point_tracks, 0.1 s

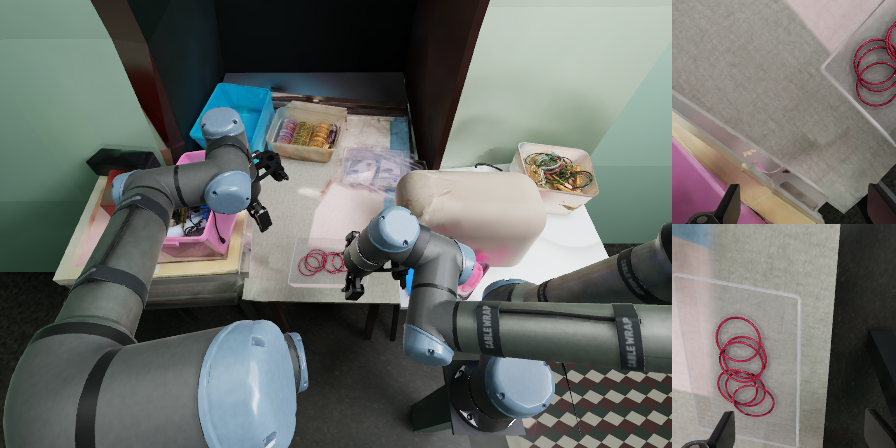R 23 118 853, -25 37 90, -2 92 -38, 88. L -206 -13 896, 1 55 83, 63 65 -44, 87. Camera 921, -1 -55 -84
0: (360.6, 259.0, 0.745)
1: (345.6, 251.5, 0.873)
2: (345.2, 294.7, 0.832)
10: (244.7, 189.2, 0.796)
11: (266.6, 232.7, 0.872)
12: (244.7, 206.0, 0.919)

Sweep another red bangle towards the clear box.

done
